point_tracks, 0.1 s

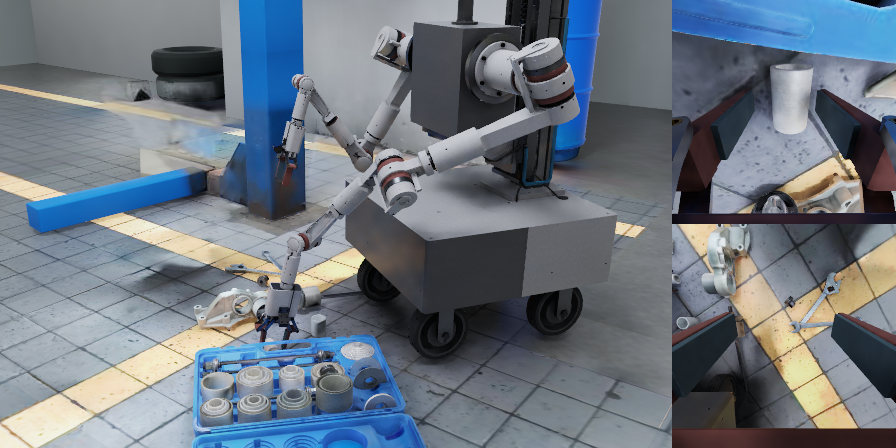R -174 -132 2172, -26 94 23, -32 -31 89, 78. L -175 337 1884, -22 90 37, -93 -8 -36, 56. Camera 980, 0 -94 -34
0: (290.8, 146.1, 2.145)
1: (285.4, 186.5, 2.129)
2: (277.6, 178.6, 2.216)
10: (281.1, 309.0, 1.839)
11: (259.4, 345.9, 1.870)
12: (285.8, 346.4, 1.897)

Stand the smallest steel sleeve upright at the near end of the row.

10: (281.0, 309.3, 1.839)
11: (266.0, 346.4, 1.877)
12: (279.8, 346.5, 1.891)
